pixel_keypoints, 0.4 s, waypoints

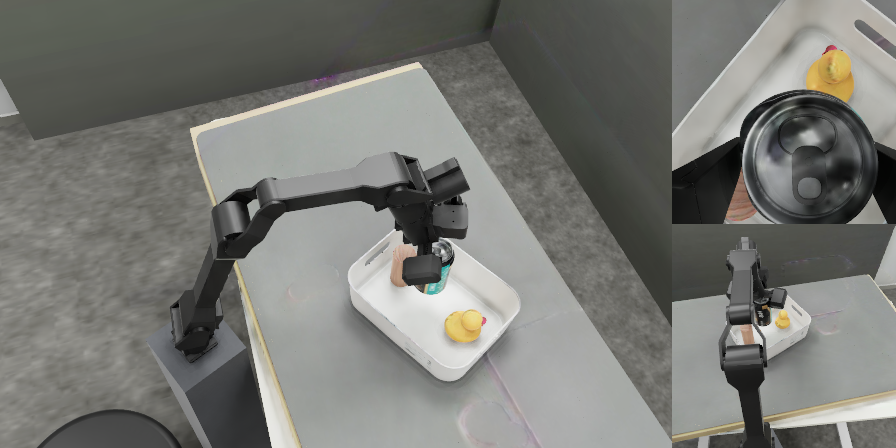R 176 57 1222, 39 56 73, -10 82 -56, 62. Camera 1217, 0 -56 -83

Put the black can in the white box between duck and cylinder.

R578526549598550543597603547
